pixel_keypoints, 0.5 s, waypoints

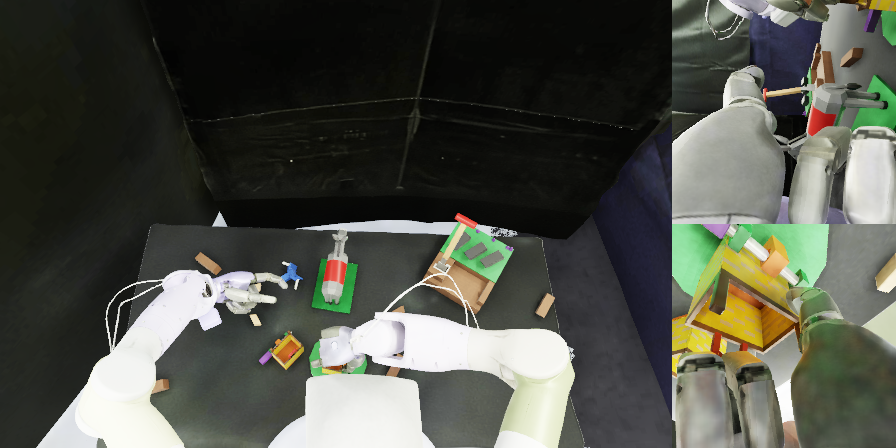R -5 353 1191, -2 48 88, 98 20 -9, 48, tips -45 -74 198, -43 -132 196, -18 -81 94, 4 -77 91, 19 -89 78. L -151 184 1172, 91 40 -10, 19 -20 96, 83, tips -57 56 197, -55 153 196, -19 77 97, 5 76 97, 19 85 80. Camera 1285, 1 -48 -88

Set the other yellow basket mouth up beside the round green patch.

R499692505488705504508712506t500500500i500500500 L397581500446599503432622497t500501500i501499500
